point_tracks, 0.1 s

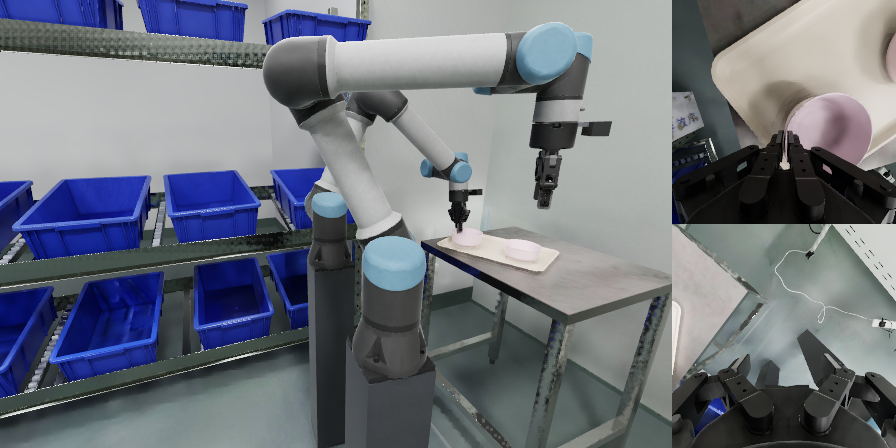R 425 -47 666, 1 96 28, -45 26 -85, 85. L 506 16 1324, 4 100 8, 20 7 -98, 5. Camera 445, 0 -96 -28
0: (551.6, 141.4, 0.631)
1: (539.1, 196.5, 0.710)
2: (543.9, 206.5, 0.621)
10: (458.6, 198.7, 1.314)
11: (460.6, 228.1, 1.311)
12: (457.0, 227.6, 1.336)

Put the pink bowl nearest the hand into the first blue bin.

0: (551.6, 141.5, 0.632)
1: (539.0, 196.5, 0.710)
2: (543.9, 206.6, 0.621)
10: (456.9, 188.0, 1.302)
11: (458.5, 217.6, 1.303)
12: (455.7, 217.3, 1.323)
